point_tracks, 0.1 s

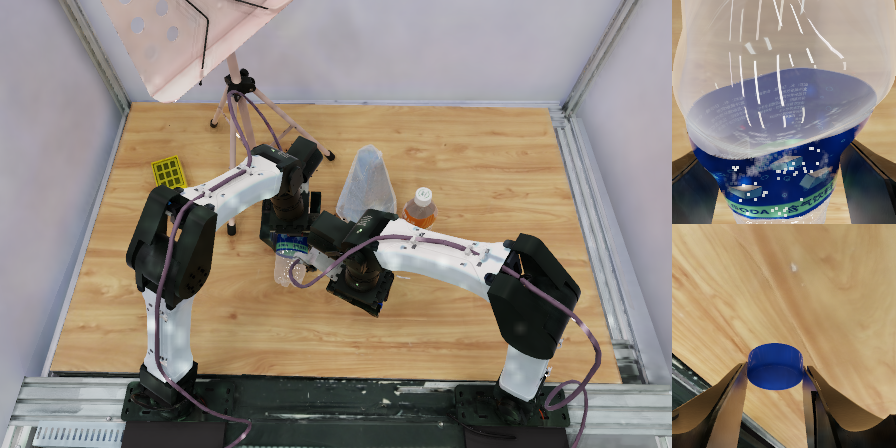R 74 151 929, -3 48 88, 41 -79 45, 29. L -89 40 1027, 4 42 91, 100 1 -5, 66. Camera 960, -1 -50 -86
0: (381.9, 279.3, 0.823)
1: (369.8, 314.2, 0.918)
2: (379.5, 292.0, 0.940)
10: (286.0, 218.4, 0.918)
11: (314.0, 243.2, 1.024)
12: (273.4, 242.9, 1.029)

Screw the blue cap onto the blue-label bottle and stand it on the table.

0: (385.0, 265.0, 0.790)
1: (370.5, 292.6, 0.893)
2: (372.0, 282.4, 0.902)
10: (281.7, 224.1, 0.895)
11: (304.6, 237.6, 1.009)
12: (283.7, 234.4, 1.015)
